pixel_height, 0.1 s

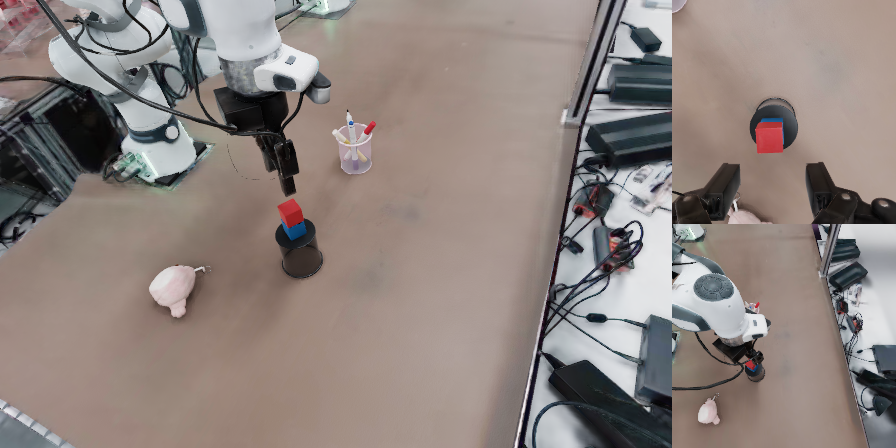R -155 503 570, -2 100 -3, 48 -1 -87, 55. Camera 751, -8 74 67, 99 11 0

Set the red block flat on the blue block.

R279173253503498498499
